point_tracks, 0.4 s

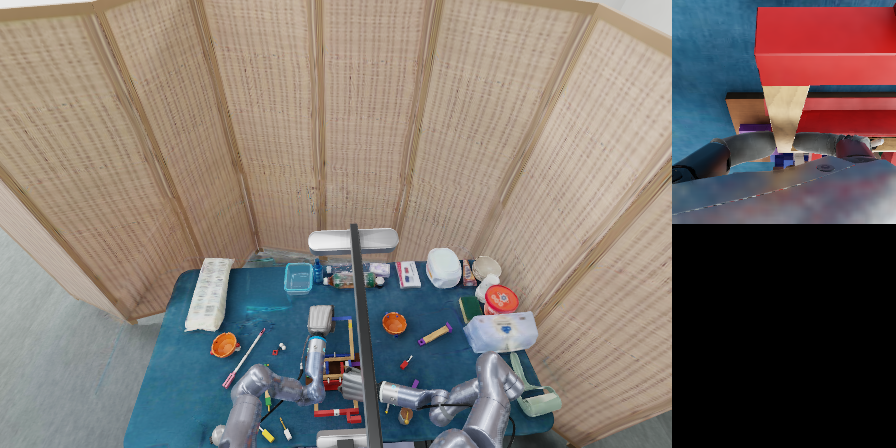R 58 534 1139, -3 38 92, -100 4 -5, 12, tips -9 102 111, -23 123 133, -28 81 85, -45 83 78, -63 85 73. L -11 352 1258, 48 27 84, -5 -94 33, 12, tips -6 95 114, 14 112 143, 16 84 79, 34 90 74, 51 88 66. Camera 1247, 0 -69 -72
0: (356.3, 385.0, 1.028)
1: (357.9, 382.8, 1.140)
2: (348.4, 383.4, 1.138)
3: (-0.009, 0.102, 0.111)
4: (-0.023, 0.123, 0.133)
5: (-0.028, 0.081, 0.085)
6: (-0.045, 0.083, 0.078)
7: (-0.063, 0.085, 0.073)
10: (316.1, 317.8, 1.157)
11: (332.9, 314.6, 1.263)
12: (333.3, 323.4, 1.253)
13: (-0.006, 0.095, 0.114)
14: (0.014, 0.112, 0.143)
15: (0.016, 0.084, 0.079)
16: (0.034, 0.090, 0.074)
17: (0.051, 0.088, 0.066)

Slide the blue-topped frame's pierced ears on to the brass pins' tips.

0: (358.1, 384.7, 1.029)
1: (357.8, 382.7, 1.140)
2: (351.9, 383.1, 1.139)
10: (315.8, 317.9, 1.157)
11: (332.6, 316.2, 1.262)
12: (332.8, 321.8, 1.255)
